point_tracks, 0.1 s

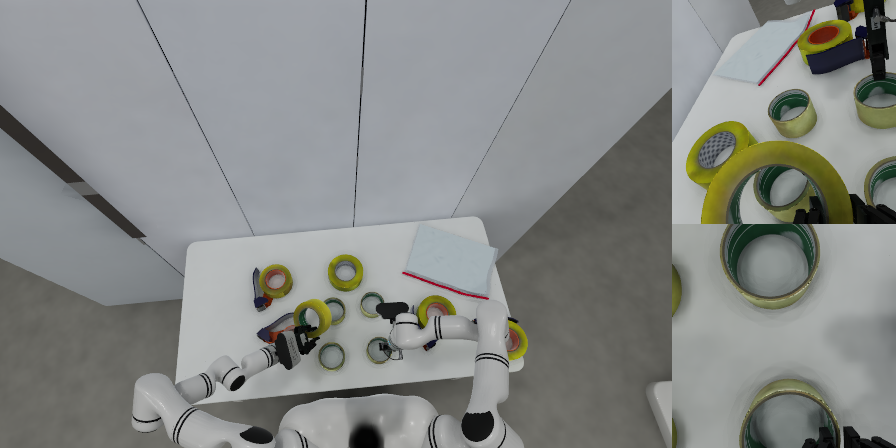R 187 420 1285, 1 46 89, 100 -3 0, 9. L -71 358 1240, 61 -10 78, 29 95 -10, 22. Camera 1397, -2 -45 -90
0: (395.9, 342.2, 1.178)
1: (387.2, 348.8, 1.285)
2: (395.7, 348.5, 1.285)
10: (287.8, 347.1, 1.146)
11: (315.9, 340.2, 1.238)
12: (312.3, 327.6, 1.242)

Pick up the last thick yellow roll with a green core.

0: (395.7, 342.5, 1.178)
1: (384.6, 349.4, 1.284)
2: (398.2, 349.0, 1.284)
10: (287.6, 346.3, 1.145)
11: (314.7, 335.9, 1.238)
12: (313.0, 329.8, 1.240)
